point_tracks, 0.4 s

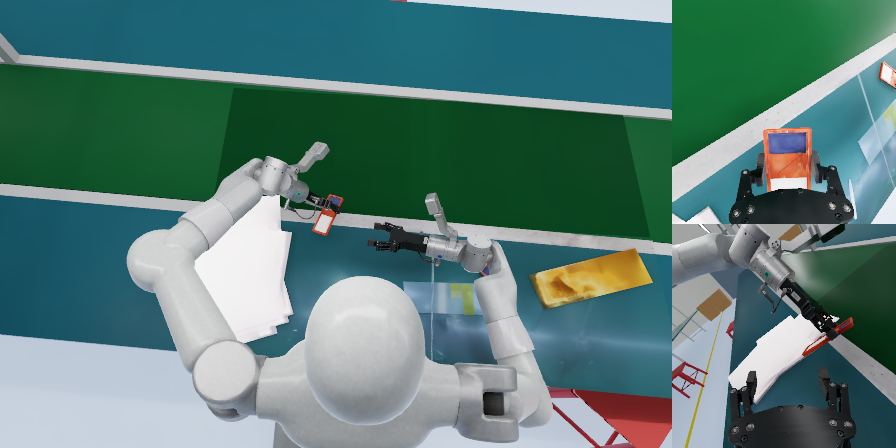R 107 28 1182, -96 -19 22, 29 -52 80, 71. L -21 -48 1302, 54 26 80, 76 25 -60, 52. Camera 1308, 2 -38 -92
0: (421.9, 243.6, 1.156)
1: (372.7, 244.1, 1.146)
2: (380.0, 225.4, 1.219)
10: (304.3, 194.5, 1.206)
11: (338.4, 210.4, 1.280)
12: (319.7, 204.7, 1.323)

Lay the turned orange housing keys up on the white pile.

0: (413.1, 255.8, 1.168)
1: (367.0, 248.9, 1.135)
2: (370.8, 235.8, 1.219)
10: (291.4, 204.3, 1.170)
11: (333.4, 215.3, 1.221)
12: (321.2, 213.1, 1.266)
